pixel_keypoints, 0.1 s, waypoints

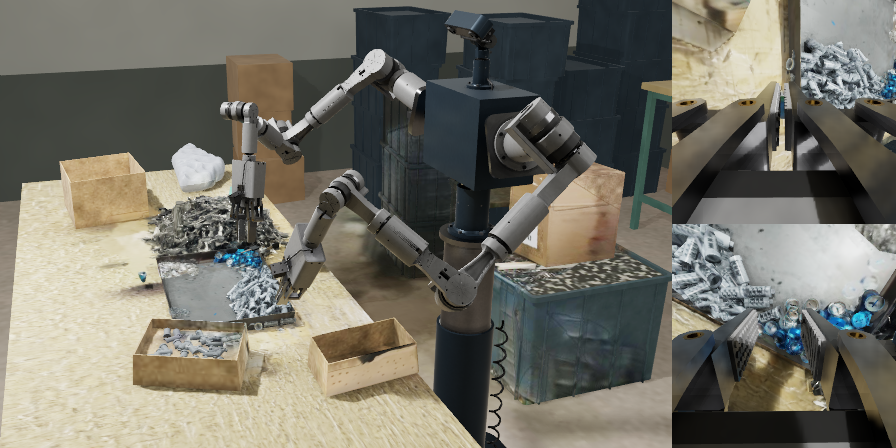R -237 30 2077, -5 99 12, -70 -12 70, 34. L -115 158 1696, -33 62 71, -24 -78 57, 3. Camera 845, 0 -94 -34

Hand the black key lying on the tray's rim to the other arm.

R420454529425521536414513539 L508585458490635458492644460
